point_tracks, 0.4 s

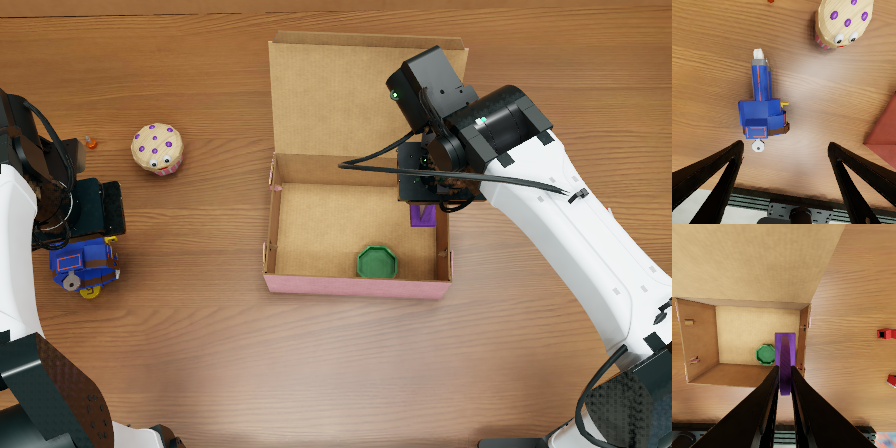R 118 -49 767, -2 11 99, 100 0 2, 9. L -325 6 798, -3 24 97, 98 -20 7, 84. Camera 902, 0 -35 -94
0: (451.2, 164.9, 0.648)
1: (419.6, 184.7, 0.767)
2: (443.0, 184.7, 0.767)
10: (44.6, 203.7, 0.682)
11: (124.9, 221.1, 0.802)
12: (44.1, 236.8, 0.795)

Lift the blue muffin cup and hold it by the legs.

0: (448.3, 171.4, 0.652)
1: (424.0, 188.5, 0.771)
2: (440.0, 189.2, 0.771)
10: (23.5, 209.2, 0.693)
11: (105.6, 222.8, 0.814)
12: (24.9, 238.6, 0.806)
